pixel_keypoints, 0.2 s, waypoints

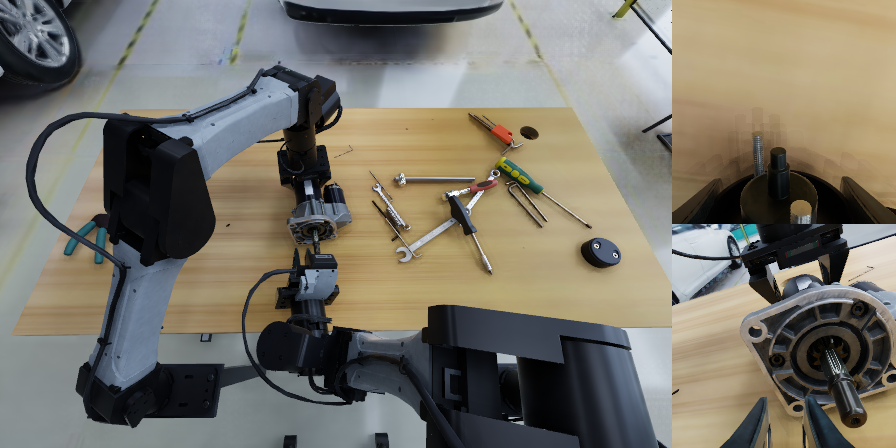R -65 60 505, -17 -81 57, 95 3 32, 19. L -69 -92 623, -2 44 90, 98 -16 10, 59. Camera 547, 1 -44 -90

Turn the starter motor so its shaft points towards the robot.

R469635512456541514473541509 L466387499479438496463442503
